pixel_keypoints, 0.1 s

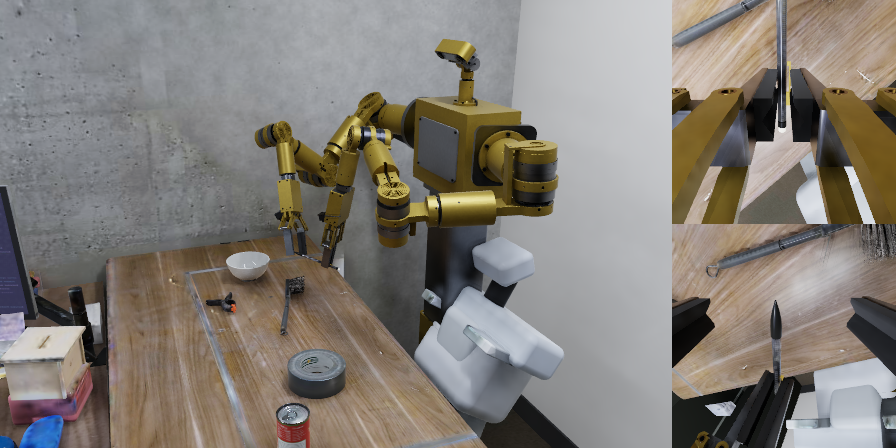R -113 96 1847, 12 99 -8, 30 4 95, 91. L -24 105 1811, -19 89 41, 41 -31 86, 9. Camera 883, 0 -94 -34

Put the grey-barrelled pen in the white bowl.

R466493493467554492480552492 L500499500493553498490557502
